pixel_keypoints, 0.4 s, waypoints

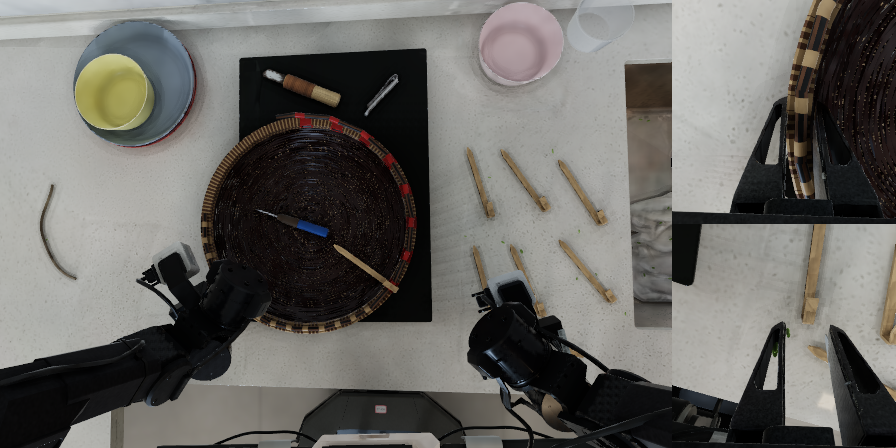R 227 137 623, 2 -19 98, 95 -31 -8, 25. L -174 79 675, -16 -36 92, 86 -51 -5, 14. Camera 706, -10 -5 -99

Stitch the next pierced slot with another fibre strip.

R703715501649657501684642500 L376646500390575501379584499
